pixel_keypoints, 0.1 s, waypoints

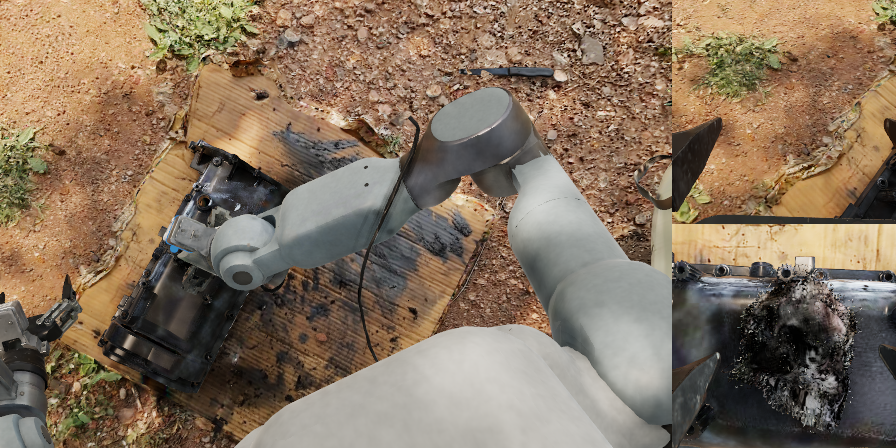R -239 44 1240, -40 2 92, 35 -92 17, 100. L -462 92 1108, -19 -66 72, 96 -27 1, 101. Camera 1341, 0 -18 -98

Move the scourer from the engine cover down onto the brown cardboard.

R375535480344586481371484482 L193680500
